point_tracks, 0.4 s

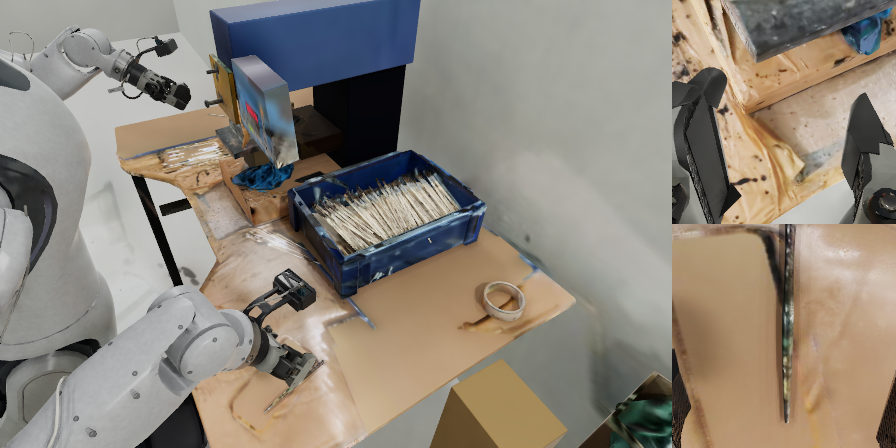R -78 223 715, 40 36 84, 71 46 -53, 81. L -405 -325 1115, 82 43 37, 9 54 -83, 43. Camera 751, 0 -75 -66
0: (250.4, 346.2, 0.614)
1: (271.8, 336.7, 0.742)
2: (310.3, 373.7, 0.688)
10: (139.1, 76.7, 1.070)
11: (181.4, 105.8, 1.089)
12: (186.4, 98.7, 1.141)

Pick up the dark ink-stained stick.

0: (248.4, 354.5, 0.621)
1: (275.2, 352.6, 0.738)
2: (298.6, 375.9, 0.704)
10: (139.6, 86.1, 1.066)
11: (181.6, 114.4, 1.079)
12: (186.8, 108.9, 1.134)
